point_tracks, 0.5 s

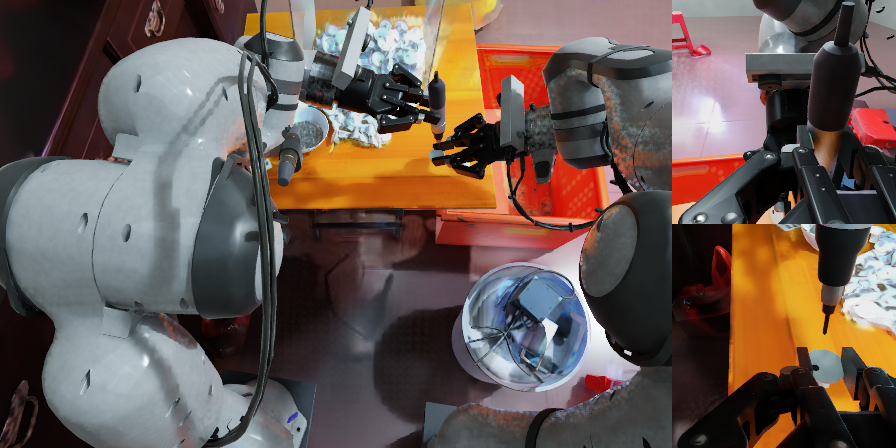R 208 -141 847, -81 10 58, 15 -92 37, 30. L 168 -194 721, 97 25 3, -23 91 -35, 26. Camera 1310, -7 -38 -92
0: (501.1, 141.0, 0.777)
1: (438.7, 164.6, 0.838)
2: (440.2, 143.5, 0.857)
10: (366.4, 92.2, 0.718)
11: (431.9, 121.7, 0.713)
12: (435.9, 99.8, 0.729)

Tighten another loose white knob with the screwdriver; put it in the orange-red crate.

0: (500.7, 141.1, 0.780)
1: (439.0, 158.3, 0.846)
2: (439.6, 149.7, 0.853)
10: (367.4, 100.1, 0.735)
11: (432.5, 122.9, 0.734)
12: (434.2, 113.6, 0.741)
